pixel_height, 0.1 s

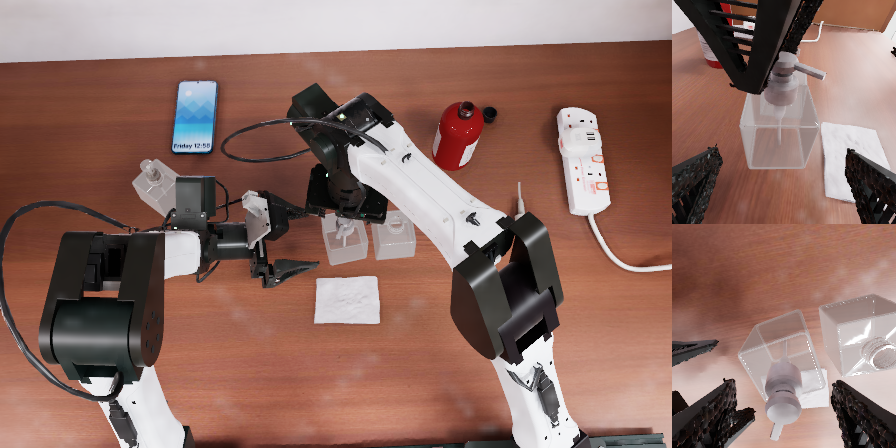R 8 787 352, -2 100 2, 99 2 -15, 63. L -56 832 327, 95 28 14, 16 -5 -99, 84. Camera 899, -1 92 39, 100 1 0

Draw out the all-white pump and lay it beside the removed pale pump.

R346222095496500497501 L304235078504501497499
